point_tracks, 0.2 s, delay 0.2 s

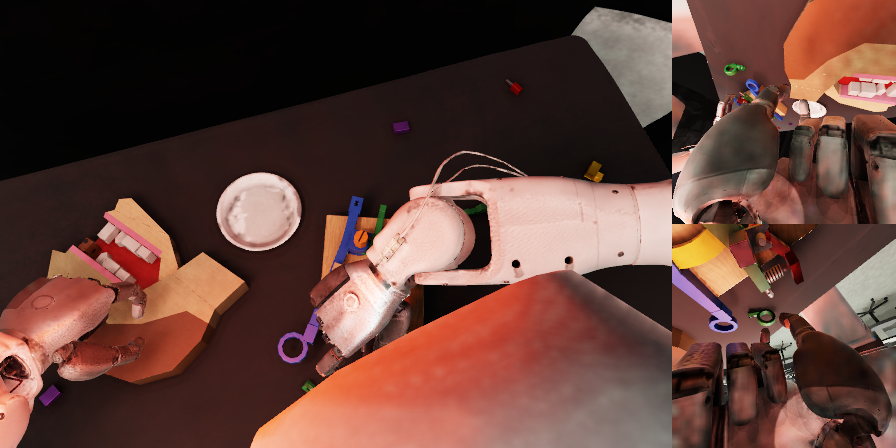R 22 175 696, -2 58 82, 98 -15 13, 25, tips -52 -76 196, -48 -108 196, -28 -77 96, -8 -81 89, 9 -88 81. L -250 129 666, 26 32 91, -14 -92 37, 23, tips -52 76 194, -50 108 194, -29 79 95, -10 81 92, 9 87 82. Camera 801, 0 -37 -93
0: (357.9, 318.1, 0.598)
1: (336.1, 360.9, 0.693)
2: (369.4, 354.8, 0.699)
3: (-0.052, -0.076, 0.196)
4: (-0.048, -0.108, 0.196)
5: (-0.028, -0.077, 0.096)
6: (-0.008, -0.081, 0.089)
7: (0.009, -0.088, 0.081)
10: (68.5, 310.5, 0.556)
11: (137.0, 310.4, 0.674)
12: (137.0, 344.4, 0.658)
13: (-0.052, 0.076, 0.194)
14: (-0.050, 0.108, 0.194)
15: (-0.029, 0.079, 0.095)
16: (-0.010, 0.081, 0.092)
17: (0.009, 0.087, 0.082)

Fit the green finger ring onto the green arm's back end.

0: (321.6, 362.7, 0.595)
1: (308.2, 403.0, 0.688)
2: (341.0, 388.1, 0.699)
10: (68.4, 310.5, 0.557)
11: (136.9, 309.7, 0.674)
12: (137.1, 345.2, 0.658)
14: (-0.049, 0.107, 0.193)
